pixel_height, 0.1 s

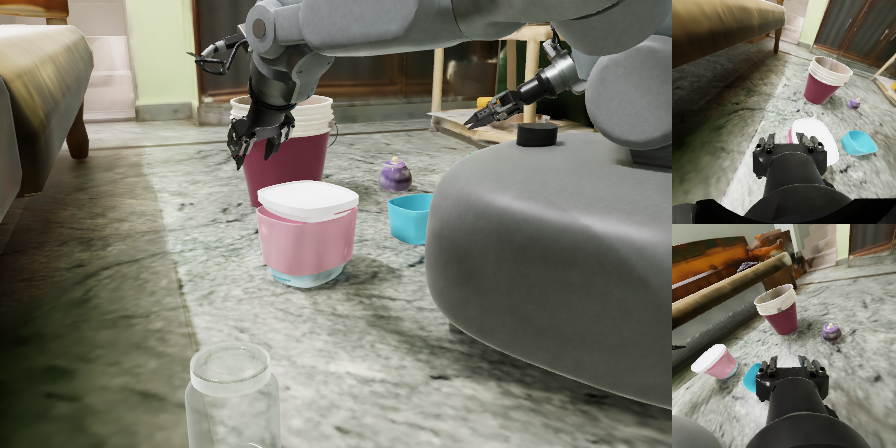R 307 227 1401, -84 52 17, 38 34 86, 49. L -132 213 958, -27 68 68, 82 -20 53, 48. Camera 448, 0 32 95, 100 0 0

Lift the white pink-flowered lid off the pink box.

R465126221497501503499 L254162232499500498499
